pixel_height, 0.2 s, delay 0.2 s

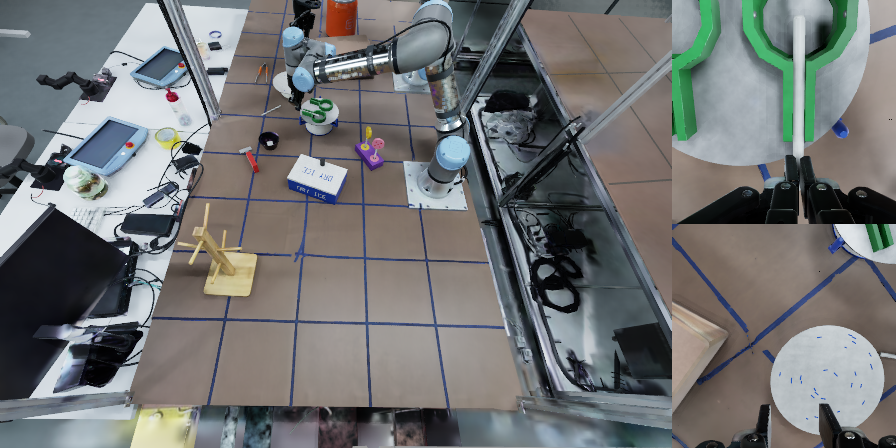R -107 753 1343, 1 100 0, -64 1 -77, 36. L -123 901 1077, -1 100 0, -35 0 -94, 6. Camera 1014, 5 88 47, 100 -5 0

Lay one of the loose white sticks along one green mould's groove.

R304040261500500500499 L298109108500500500516
